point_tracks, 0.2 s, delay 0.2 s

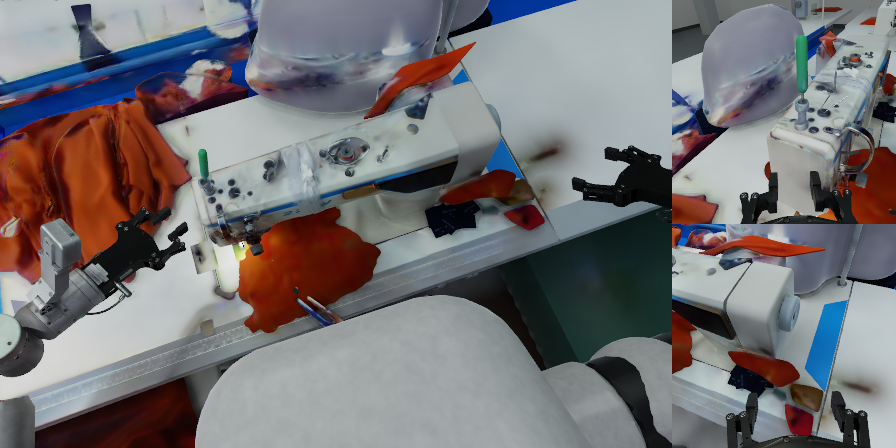R 383 -79 661, -52 -35 78, 76 -60 24, 70. L -254 -1 696, 62 -61 49, 76 62 -20, 31. Camera 857, -1 -35 -94
0: (692.1, 194.5, 0.568)
1: (579.4, 187.8, 0.651)
2: (617.8, 152.5, 0.672)
10: (101.5, 275.5, 0.637)
11: (181.8, 234.0, 0.690)
12: (158.8, 213.3, 0.701)

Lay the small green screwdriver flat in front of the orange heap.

10: (118.3, 252.7, 0.589)
11: (199.9, 200.0, 0.625)
12: (168.0, 176.2, 0.636)
